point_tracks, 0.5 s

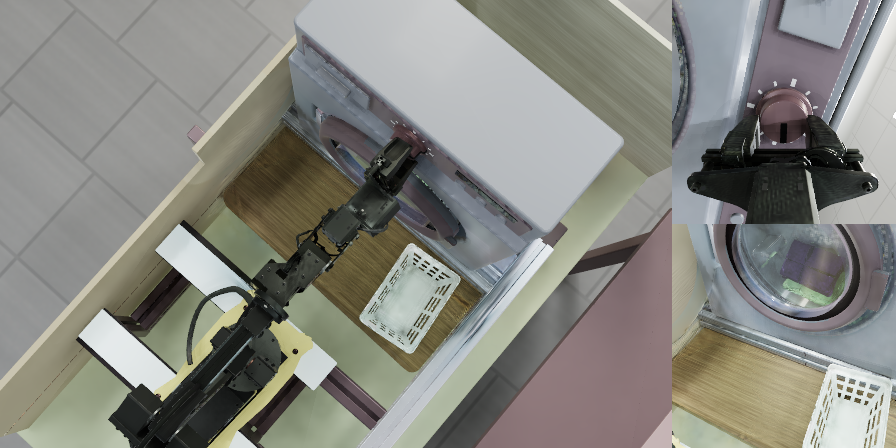R 80 -80 1003, 67 -74 10, -21 -30 -93, 40. Camera 1412, 0 -12 -99
0: (336.1, 231.2, 0.991)
1: (407.2, 165.0, 1.030)
2: (400.5, 145.7, 0.975)

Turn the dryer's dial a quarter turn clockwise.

0: (334.5, 229.9, 0.990)
1: (400.6, 154.7, 1.010)
2: (401.7, 151.2, 0.991)
